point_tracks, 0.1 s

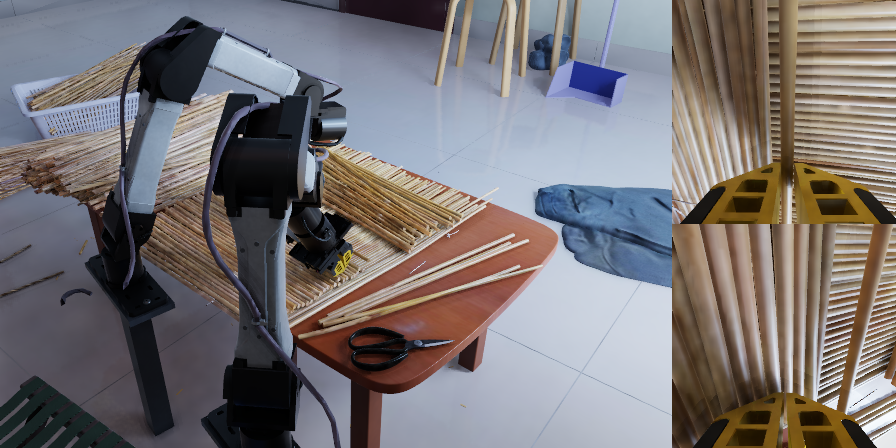R 6 71 1090, 38 55 74, 62 -75 23, 0. L -95 -30 1231, -13 90 42, 70 -21 68, 6. Camera 671, 0 -85 -53
0: (311.5, 227.2, 1.001)
1: (336.1, 268.7, 1.088)
2: (343.1, 260.0, 1.093)
10: (294.3, 151.5, 1.180)
11: (292.9, 207.5, 1.239)
12: (283.1, 210.1, 1.222)

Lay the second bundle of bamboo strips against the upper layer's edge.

0: (308.9, 232.2, 1.004)
1: (331.2, 274.9, 1.090)
2: (338.3, 266.4, 1.095)
10: (293.1, 154.9, 1.182)
11: (290.2, 211.2, 1.238)
12: (282.3, 213.2, 1.224)
